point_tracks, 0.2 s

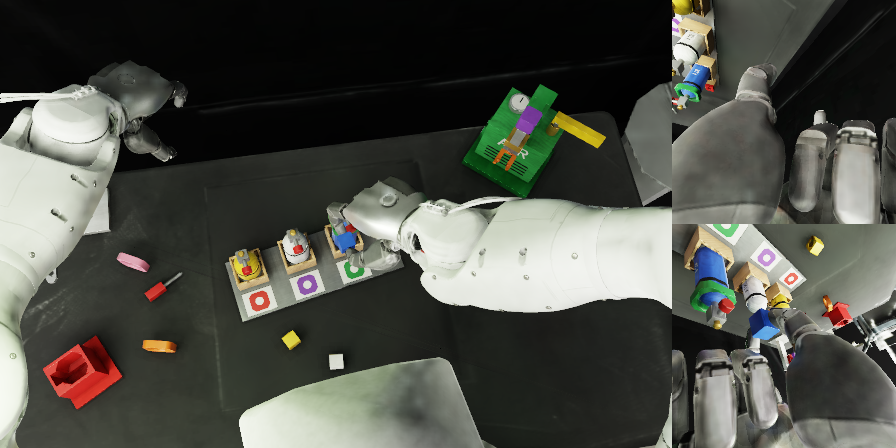R 16 27 886, -28 36 89, 30 91 -27, 18, tips -49 -82 196, -47 -108 197, -27 -76 100, -7 -79 93, 14 -82 85. L -249 -143 909, 3 22 98, 9 -97 21, 66, tips -54 58 198, -53 136 199, -26 77 98, -6 78 94, 16 80 88. Camera 1028, 0 -33 -94
0: (374.9, 211.8, 0.779)
1: (342.8, 230.8, 0.891)
2: (350.9, 255.3, 0.881)
3: (-0.049, -0.082, 0.196)
4: (-0.047, -0.108, 0.197)
5: (-0.027, -0.076, 0.100)
6: (-0.007, -0.079, 0.093)
7: (0.014, -0.082, 0.085)
10: (140.6, 93.0, 0.792)
11: (172.2, 100.3, 0.918)
12: (163.8, 155.0, 0.900)
13: (-0.054, 0.058, 0.198)
14: (-0.053, 0.136, 0.199)
15: (-0.026, 0.077, 0.098)
16: (-0.006, 0.078, 0.094)
17: (0.016, 0.080, 0.088)

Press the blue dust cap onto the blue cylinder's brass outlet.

0: (371.9, 184.7, 0.790)
1: (344.9, 207.9, 0.902)
2: (346.2, 220.9, 0.897)
3: (-0.049, -0.082, 0.197)
10: (140.6, 93.1, 0.792)
11: (172.4, 99.6, 0.918)
12: (163.7, 155.8, 0.900)
14: (-0.053, 0.135, 0.199)
15: (-0.026, 0.077, 0.099)
